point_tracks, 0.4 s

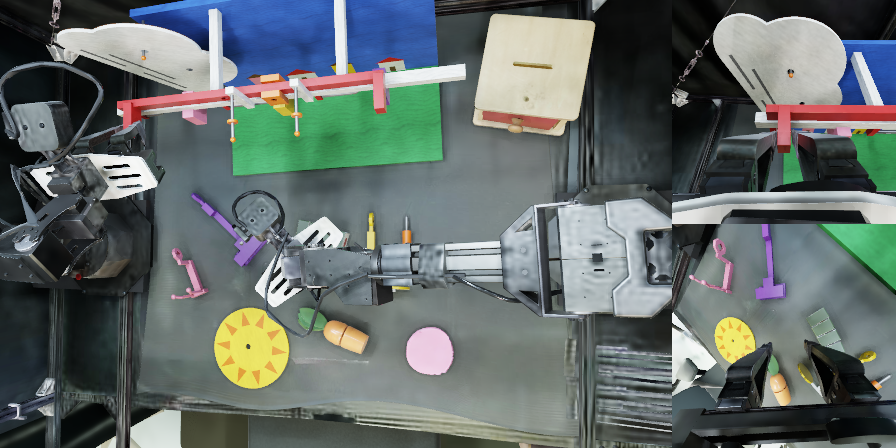R -74 65 812, -23 3 97, 69 -70 19, 47. L -272 -125 640, 11 -74 66, 97 -5 -23, 12. Camera 875, -23 -5 -97
0: (304.2, 266.4, 0.695)
1: (277.9, 276.9, 0.806)
2: (306.2, 248.4, 0.818)
10: (90.6, 193.0, 0.561)
11: (141.8, 128.4, 0.637)
12: (120.8, 130.8, 0.644)

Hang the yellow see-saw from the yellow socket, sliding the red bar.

0: (327.1, 266.2, 0.670)
1: (305.8, 267.4, 0.788)
2: (342.0, 247.6, 0.791)
10: (90.6, 193.0, 0.561)
11: (137.9, 128.8, 0.638)
12: (124.7, 130.3, 0.643)
